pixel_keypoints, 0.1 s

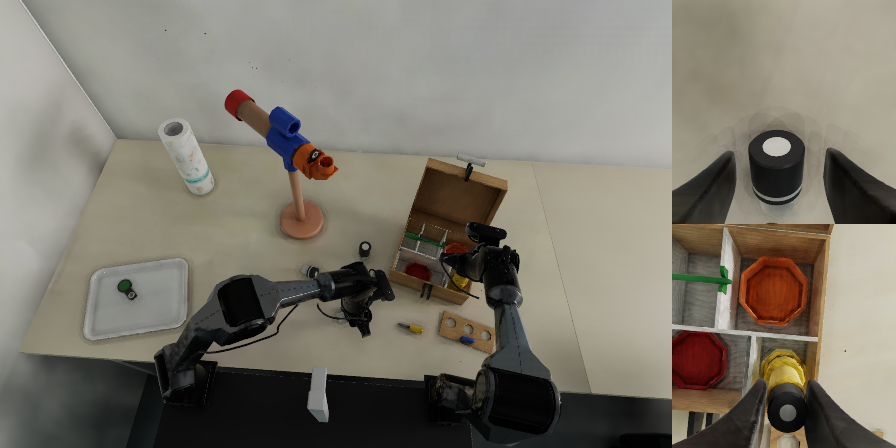R 323 107 932, 11 16 98, 95 28 -15, 22. L 45 224 997, -1 48 88, 31 83 -46, 51. Camera 1021, 1 -48 -88

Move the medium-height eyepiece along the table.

R646562500628565498637568502 L519609512522652510512610512
